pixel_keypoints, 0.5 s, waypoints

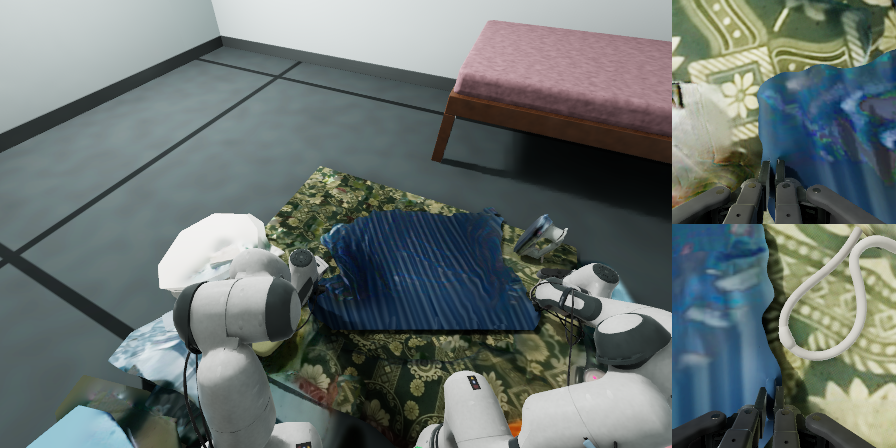R 785 326 1157, 3 53 85, 100 6 -7, 10. L -105 288 1201, 0 53 85, 100 -3 2, 9. Camera 1128, -1 -66 -75

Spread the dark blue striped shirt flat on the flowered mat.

R721609497699624495704625496 L472589498476605497472606497
